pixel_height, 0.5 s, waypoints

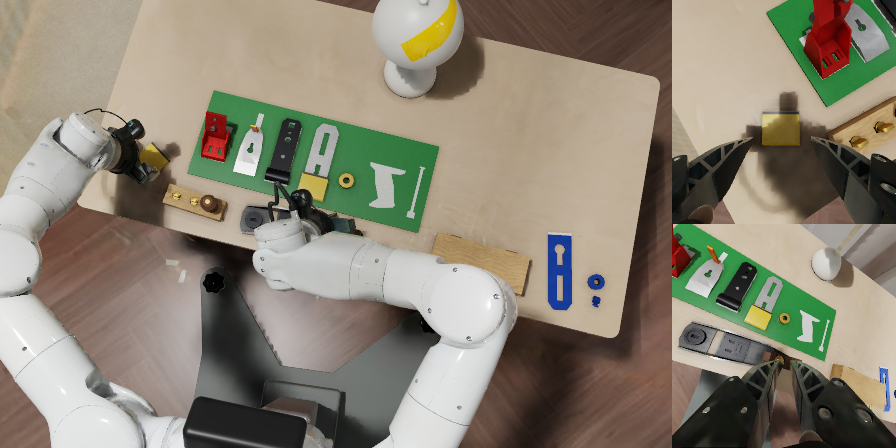R -22 1255 271, 26 88 40, 94 -32 9, 17. L -422 1367 427, 19 96 19, 69 0 -72, 69. Camera 1413, -1 98 21, 100 1 0

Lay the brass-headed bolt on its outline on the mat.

R323228151512520497499 L141160046500500500501
